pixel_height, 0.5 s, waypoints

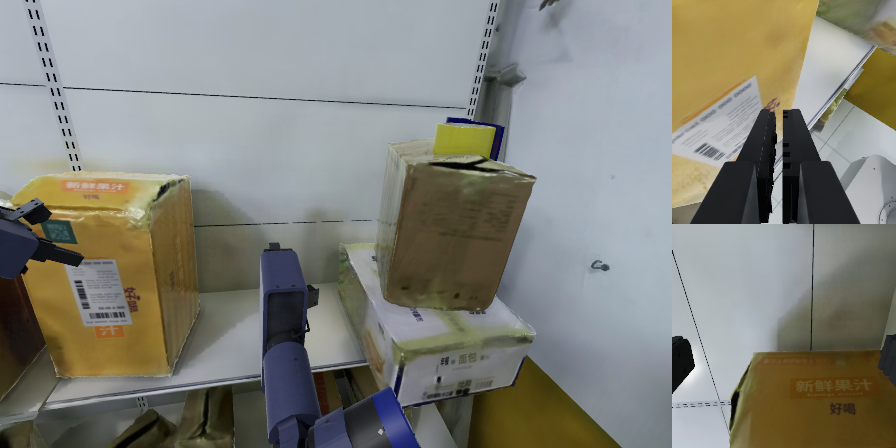R -79 272 415, -25 1 97, -4 100 -2, 82. L -351 239 381, 45 67 59, 80 0 -61, 3. Base. Head -11 24. Camera 538, 2 40 91, 100 -6 0

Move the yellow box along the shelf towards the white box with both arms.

L069257299500500500499 B506523509 E500500
